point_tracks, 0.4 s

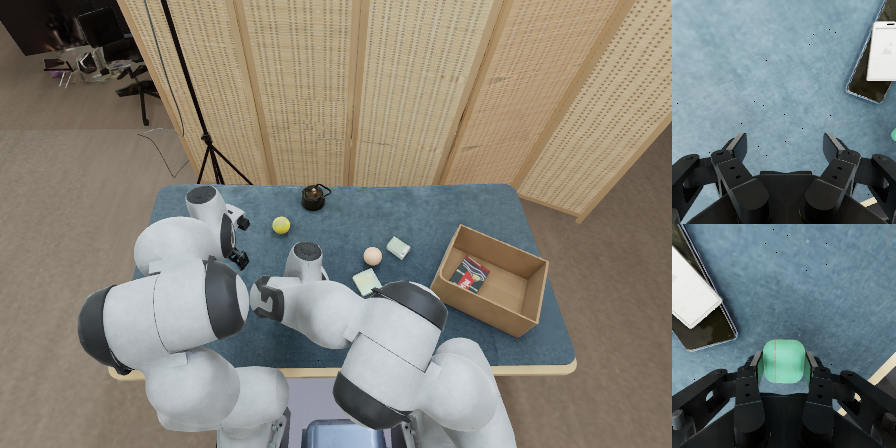R -141 268 1180, -22 62 75, 41 76 -51, 41. L -323 114 1175, -2 56 83, 88 40 -25, 78. Camera 1189, 2 -56 -83
0: (295.6, 292.3, 1.089)
1: (286.7, 302.9, 1.195)
2: (293.6, 320.1, 1.164)
10: (221.5, 240.5, 1.076)
11: (243.6, 268.0, 1.163)
12: (217.7, 254.4, 1.187)

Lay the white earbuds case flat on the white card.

0: (301.7, 270.0, 1.113)
1: (293.4, 288.0, 1.207)
2: (295.8, 293.6, 1.197)
10: (221.5, 240.4, 1.076)
11: (243.6, 268.0, 1.162)
12: (217.7, 254.4, 1.187)
